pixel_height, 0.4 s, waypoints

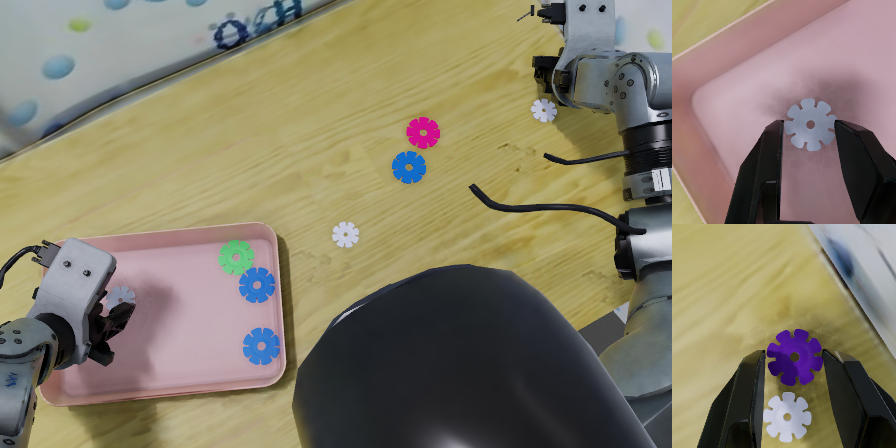R 266 678 387, 4 83 56, 100 0 -8, 30. L -239 670 104, 21 87 45, 91 0 -42, 30. Camera 713, 0 96 28, 100 0 0

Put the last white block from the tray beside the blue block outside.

R555072035500501500497 L141296046500500498498
